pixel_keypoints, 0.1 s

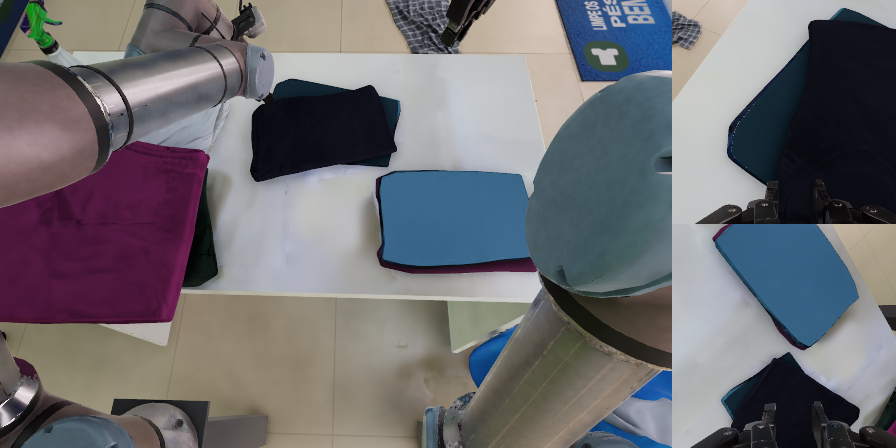R 188 -303 646, -32 52 79, -63 50 -59, 32. L -154 -286 878, 35 28 90, 39 83 -40, 31. Camera 749, -2 -41 -91

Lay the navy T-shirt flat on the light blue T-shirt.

R666119500624213498611223502 L393256521429320517420294520
